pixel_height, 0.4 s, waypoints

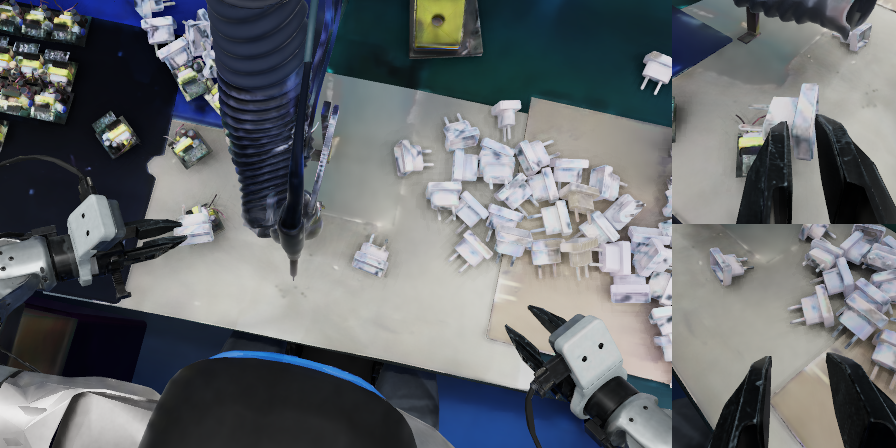R 206 625 20, -48 58 66, 81 0 59, 28. L -188 643 124, 86 40 30, 38 -12 -92, 12. Camera 718, 0 98 21, 100 0 0

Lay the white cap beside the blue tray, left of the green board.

R523323093500500500499 L138127079493444521488
